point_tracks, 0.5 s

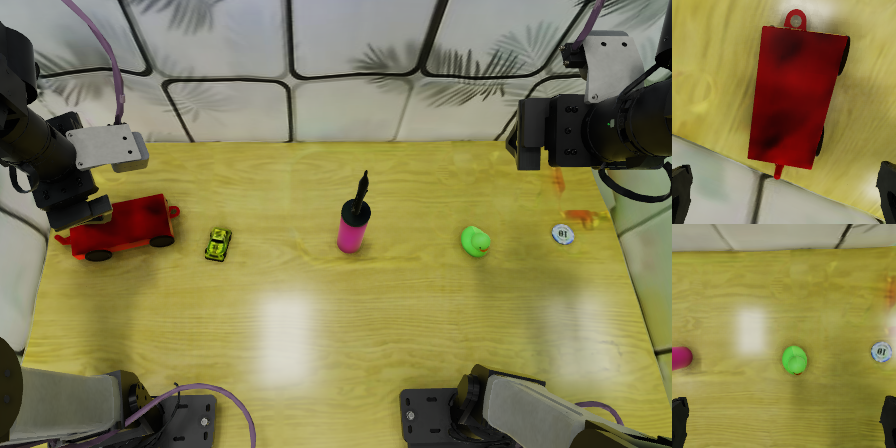R 244 -91 479, -7 -7 100, 100 -1 7, 90. L -333 -50 584, -5 27 96, 43 88 -22, 90. Camera 700, 5 -40 -91
0: (637.5, 125.1, 0.360)
1: (507.1, 142.7, 0.475)
2: (601.9, 142.5, 0.483)
10: (36.3, 148.4, 0.469)
11: (103.5, 222.4, 0.572)
12: (79.0, 153.2, 0.597)

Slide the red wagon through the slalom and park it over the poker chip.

10: (56.2, 157.6, 0.514)
11: (107.4, 233.4, 0.607)
12: (96.4, 167.9, 0.643)
